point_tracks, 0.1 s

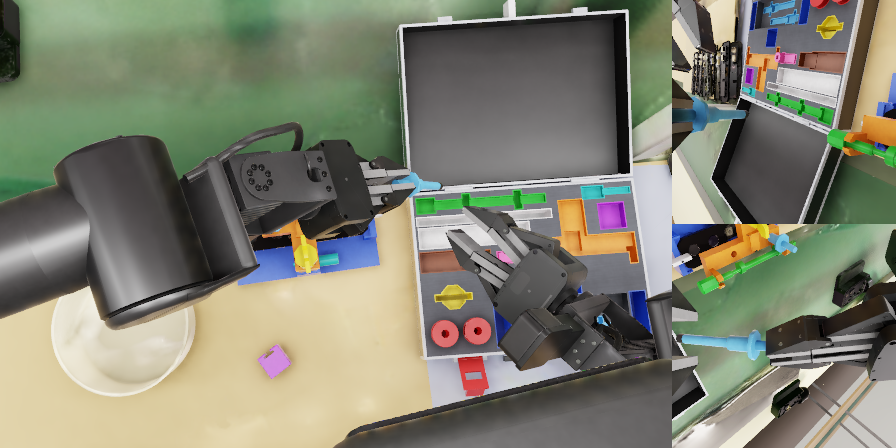R 145 4 670, -61 -61 51, 45 -79 -41, 25. L 61 -42 648, 70 -10 70, -30 -94 17, 9. Camera 904, 0 -15 -99
0: (557.7, 302.9, 0.609)
1: (459.0, 244.2, 0.679)
2: (481.3, 211.3, 0.661)
10: (310.6, 191.7, 0.564)
11: (390.2, 171.1, 0.651)
12: (399.2, 197.2, 0.646)

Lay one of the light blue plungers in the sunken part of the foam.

0: (554.3, 312.1, 0.615)
1: (460.3, 245.8, 0.683)
2: (485.5, 214.6, 0.662)
10: (311.9, 194.6, 0.570)
11: (399.1, 178.3, 0.650)
12: (404.4, 196.3, 0.646)
